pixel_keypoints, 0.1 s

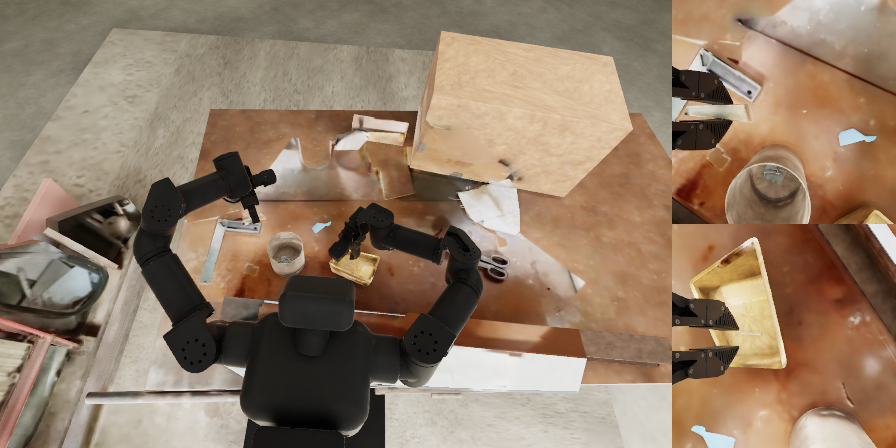R 51 115 1350, -3 50 87, -78 -55 29, 21. L -303 -23 1312, -3 51 86, 43 79 -45, 19. Camera 1297, 2 -51 -86

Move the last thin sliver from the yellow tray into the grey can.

R516525506520552504509541507 L413464500420494503419488497
